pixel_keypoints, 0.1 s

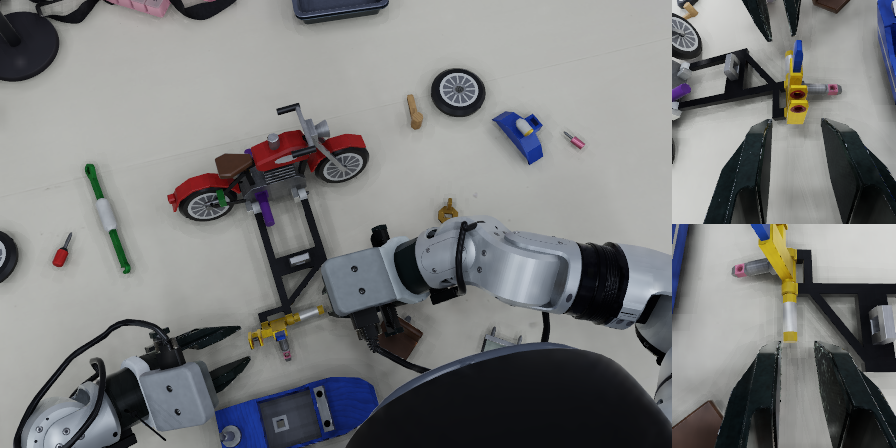R -1 77 668, -69 35 64, -30 -93 19, 18. L -99 120 641, 75 -28 60, 29 95 9, 28. Camera 684, 0 -34 -94

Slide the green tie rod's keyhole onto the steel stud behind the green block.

R588560496503647494490587496 L273764483399724489384647487
